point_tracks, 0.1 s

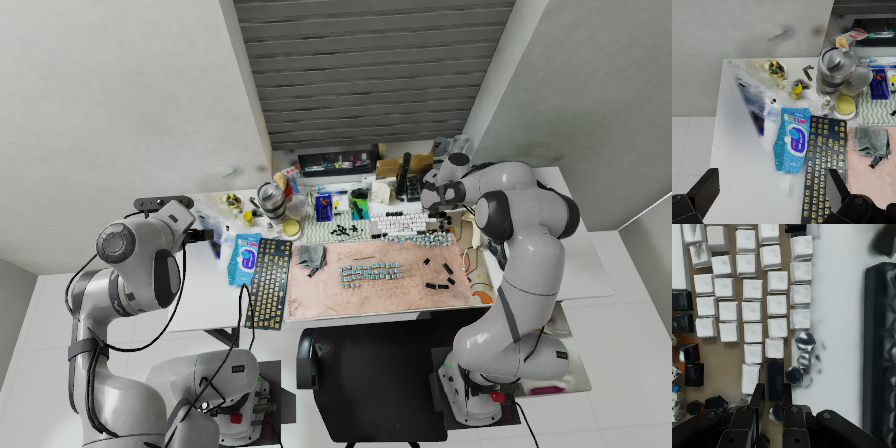R 408 -43 1490, 3 48 88, -3 -88 48, 18. L -385 31 971, -2 -1 100, 100 -6 2, 88. Camera 1320, -2 -47 -88
0: (442.8, 197.5, 1.384)
1: (436.7, 217.4, 1.481)
2: (435.3, 209.5, 1.499)
10: (171.8, 237.7, 0.851)
11: (211.5, 234.3, 0.972)
12: (170.6, 236.8, 0.970)

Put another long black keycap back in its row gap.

0: (445.6, 197.6, 1.352)
1: (438.8, 219.6, 1.445)
2: (438.0, 208.3, 1.470)
